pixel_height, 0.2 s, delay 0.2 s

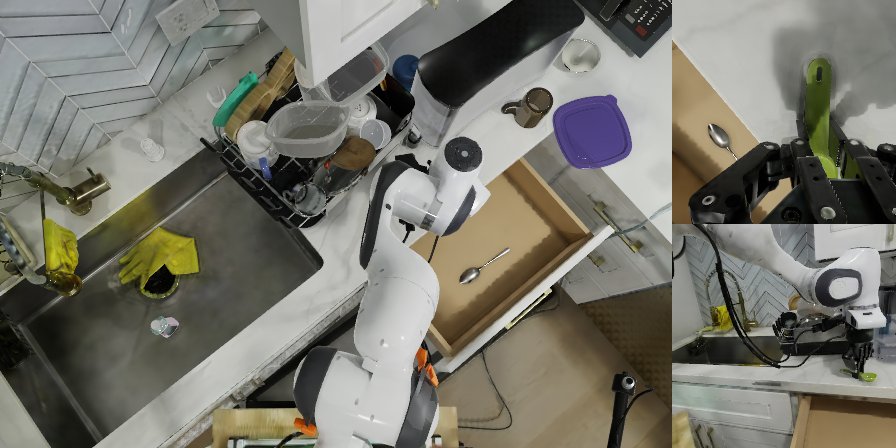R 221 1386 357, 0 100 0, -4 0 100, 23. Camera 1642, 0 98 21, 100 0 0

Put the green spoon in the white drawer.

R443201284500493500477
